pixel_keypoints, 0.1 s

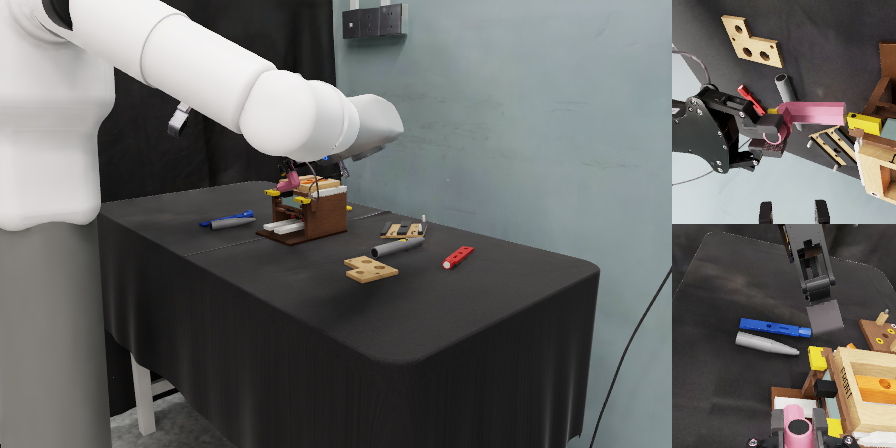R -94 -117 1118, -53 11 84, 74 -41 53, 19. L -131 -183 1152, 72 69 -2, -30 34 89, 30. Camera 360, -1 -97 -26

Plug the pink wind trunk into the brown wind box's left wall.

R483383496451414500457406491 L399304494434378497444355500
